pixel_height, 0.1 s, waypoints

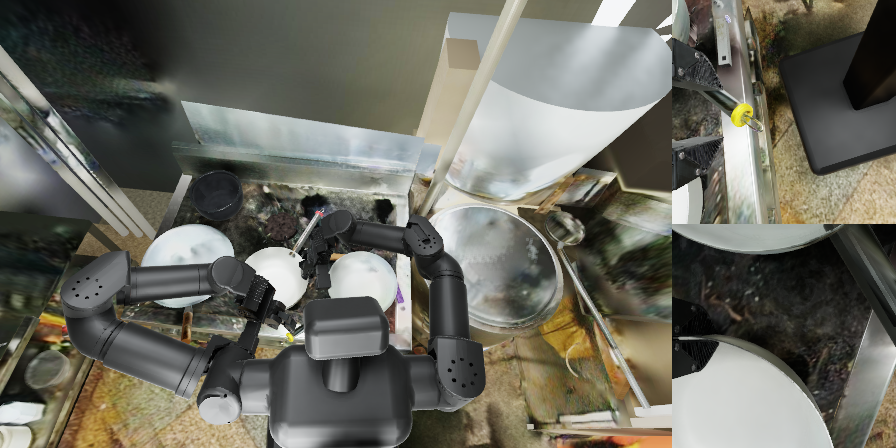R -81 1164 491, -23 97 -3, -96 -23 -15, 4. L -130 1058 280, 22 97 -7, -94 23 25, 45. Camera 1232, 2 85 52, 100 -3 0

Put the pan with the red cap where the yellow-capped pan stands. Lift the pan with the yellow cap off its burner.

R306277066500501499521 L284327175500500500501
